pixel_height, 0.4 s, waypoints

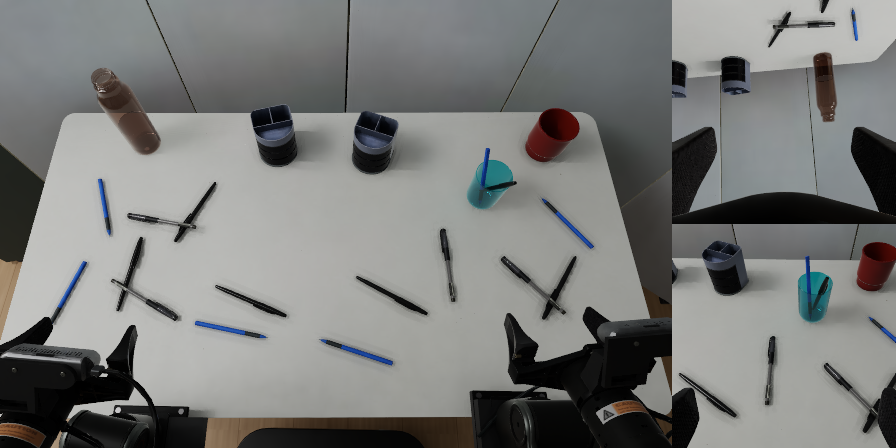R 276 587 119, -9 55 83, 100 5 8, 100. L -310 580 103, 4 52 85, -100 -6 8, 100. Camera 863, 0 92 40, 100 0 0

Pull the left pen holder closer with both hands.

R450253209477461504500 L162251266460497488500
